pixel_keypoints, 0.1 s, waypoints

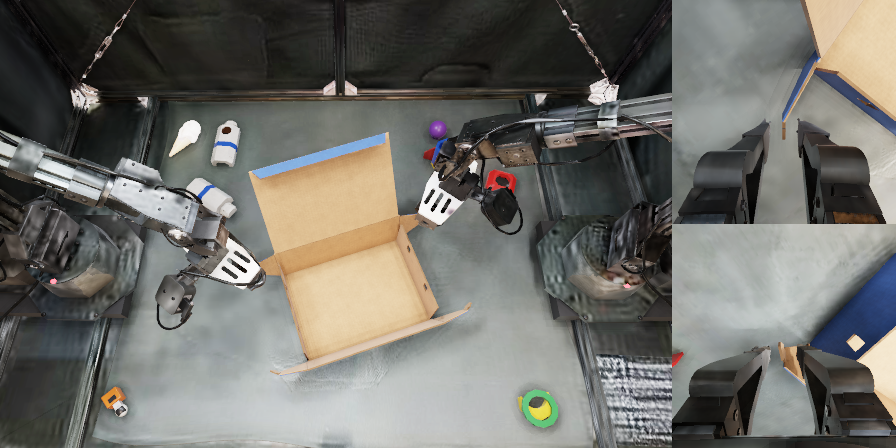R 169 -14 844, -9 49 87, -55 70 -45, 22. L -157 89 808, 19 45 87, 79 45 -40, 20. Camera 828, -2 -43 -90

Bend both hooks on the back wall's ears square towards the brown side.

R613437503599479504588506501 L383536498419585499405570497
